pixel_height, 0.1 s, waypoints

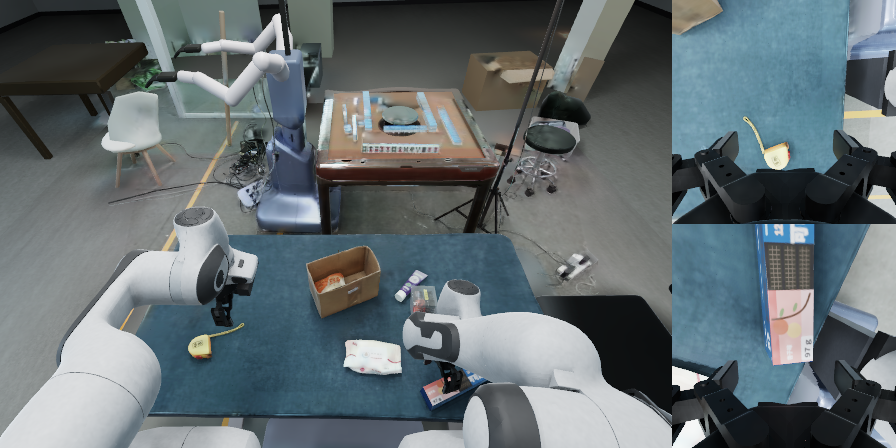R 252 961 345, -5 97 -25, 33 -22 -92, 85. L -283 747 443, -3 100 0, -4 0 -100, 85. Camera 1072, -2 71 70, 100 3 0

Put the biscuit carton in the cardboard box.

R437380093497495500500
